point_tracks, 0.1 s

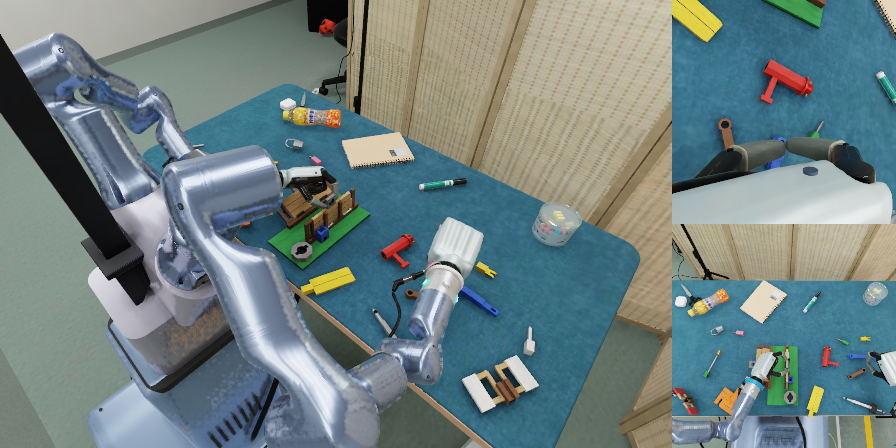R 203 47 795, -16 15 98, 47 -86 21, 0, tips -6 84 129, -3 110 135, -12 86 85, -30 85 81, -49 91 78. L -16 -56 984, 66 75 -4, 66 -56 49, 30, tips -8 69 134, -6 123 142, 5 86 86, 23 87 81, 41 93 79. Camera 780, 0 -68 -73
0: (462.0, 240.2, 0.678)
1: (432.1, 250.8, 0.793)
2: (436.2, 242.4, 0.797)
3: (-0.006, 0.084, 0.129)
4: (-0.003, 0.110, 0.135)
5: (-0.012, 0.086, 0.085)
6: (-0.030, 0.085, 0.081)
7: (-0.049, 0.091, 0.078)
10: (299.0, 167.2, 0.989)
11: (336.2, 196.9, 0.997)
12: (323.1, 207.3, 0.972)
13: (-0.008, 0.069, 0.134)
14: (-0.006, 0.123, 0.142)
15: (0.005, 0.086, 0.086)
16: (0.023, 0.087, 0.081)
17: (0.041, 0.093, 0.079)

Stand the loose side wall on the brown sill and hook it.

0: (461.8, 240.0, 0.678)
1: (432.0, 250.7, 0.793)
2: (436.1, 242.3, 0.797)
10: (299.4, 168.7, 0.991)
11: (332.4, 201.6, 0.992)
12: (327.2, 205.7, 0.982)
